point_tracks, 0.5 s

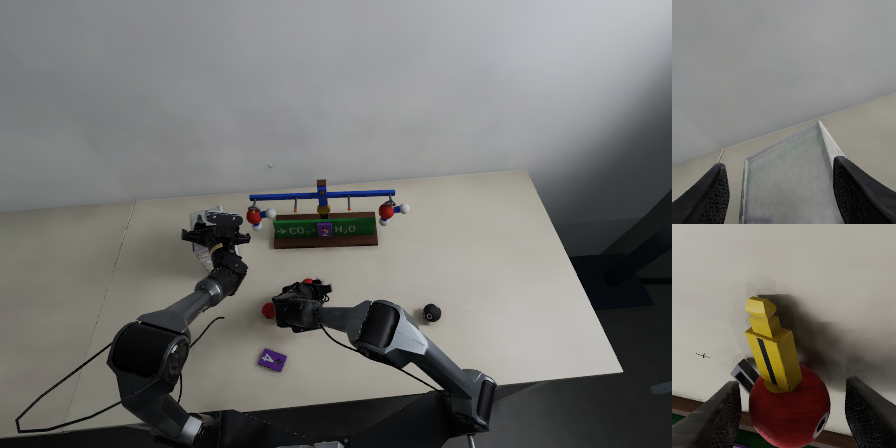R -82 188 1032, 13 -4 99, -96 23 13, 60. L -325 -8 940, -42 -55 72, 83 8 55, 59. Camera 983, -3 -56 -83
0: (297.8, 299.3, 0.913)
1: (320.8, 286.0, 1.026)
2: (294.4, 291.7, 1.037)
10: (221.3, 248.2, 0.853)
11: (227.5, 222.2, 0.962)
12: (196.7, 219.7, 0.918)

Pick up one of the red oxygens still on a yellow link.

0: (297.5, 297.8, 0.915)
1: (320.5, 284.9, 1.029)
2: (294.5, 290.1, 1.040)
10: (221.3, 248.2, 0.853)
11: (227.7, 222.2, 0.962)
12: (196.5, 219.7, 0.918)
